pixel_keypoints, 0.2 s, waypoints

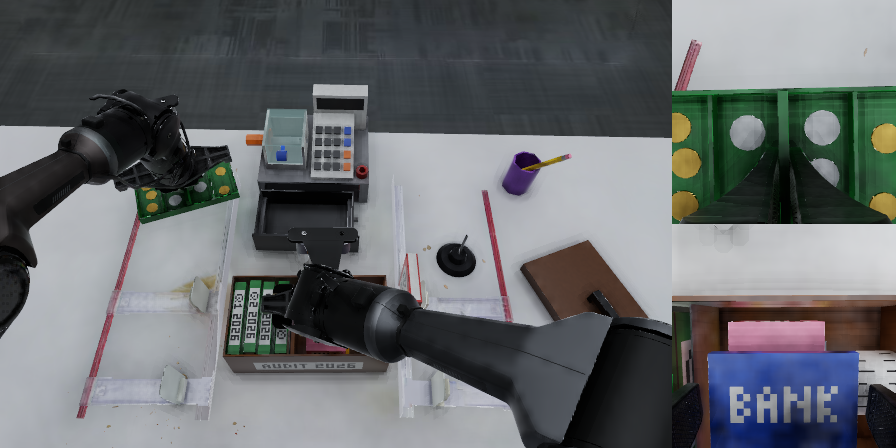R -10 120 645, 0 30 95, 100 0 0, 88. L -238 -66 734, -11 21 97, 95 -28 17, 5. Camera 692, 0 -54 -84

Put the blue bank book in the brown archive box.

R492602473455624478532624478 L348425474375454479362459481
